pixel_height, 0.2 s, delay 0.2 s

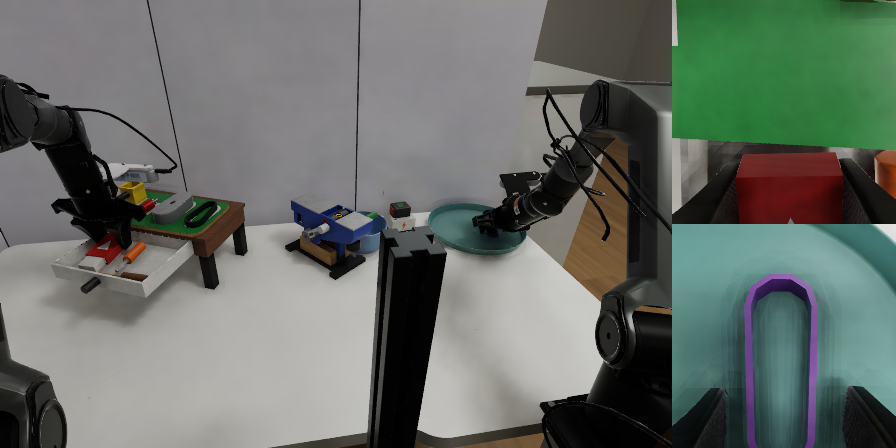R 374 476 810, -10 72 69, 99 -1 15, 49. L -407 391 618, 3 99 16, 98 0 -18, 39. Camera 498, 0 50 87, 100 0 0

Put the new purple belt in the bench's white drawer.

R494227022500500500451 L115240106500500500511
